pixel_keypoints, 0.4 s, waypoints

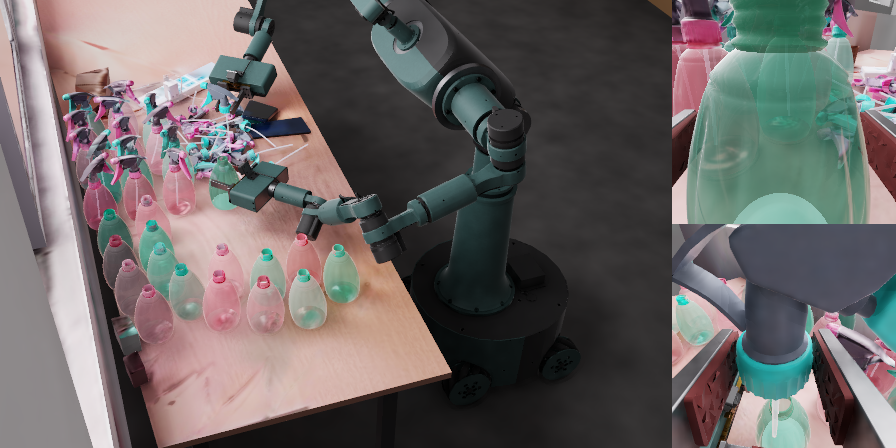R -269 -285 2104, -33 81 -49, -93 -22 28, 31. L -283 -123 2184, -87 -26 41, 48 -56 67, 70. Base. Camera 1402, 0 -77 -64

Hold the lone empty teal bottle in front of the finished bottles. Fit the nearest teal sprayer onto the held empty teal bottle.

R404274498392327499385326494 L429447501395422495384438507 B500500500
